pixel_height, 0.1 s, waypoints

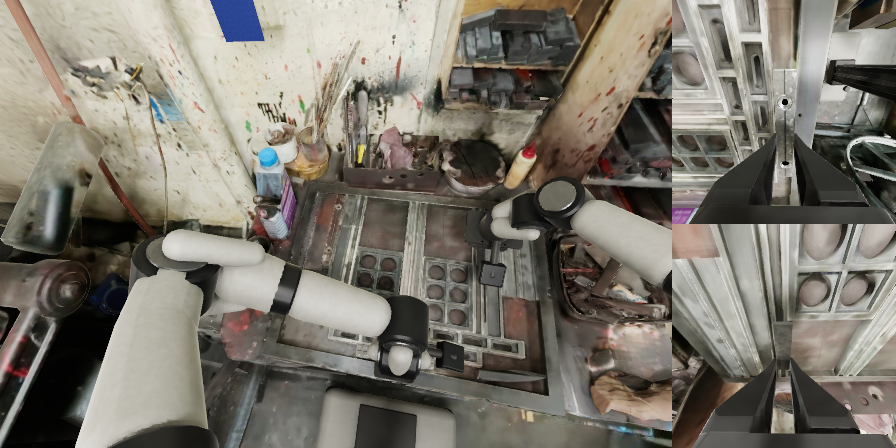R 249 670 332, 5 98 21, -97 0 22, 15. L 41 690 103, -1 100 -1, -19 -1 -98, 20. Camera 735, -9 86 50, 99 10 0

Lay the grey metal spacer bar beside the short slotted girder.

R468231056500498500485 L394356046499501500480
